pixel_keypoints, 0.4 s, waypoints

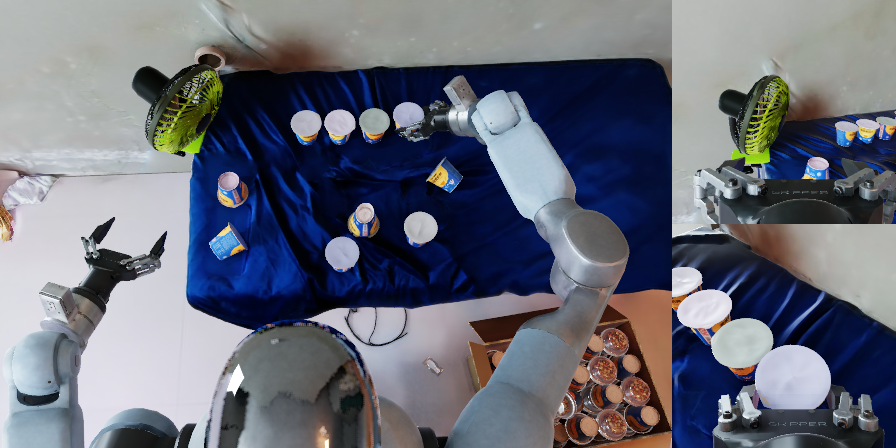R 167 -240 1324, -49 -12 86, 68 -67 30, 68. L -360 0 1037, 27 -71 65, 96 25 -13, 104. Camera 1159, 0 -41 -91

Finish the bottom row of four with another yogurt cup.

R601351509561365513577342505
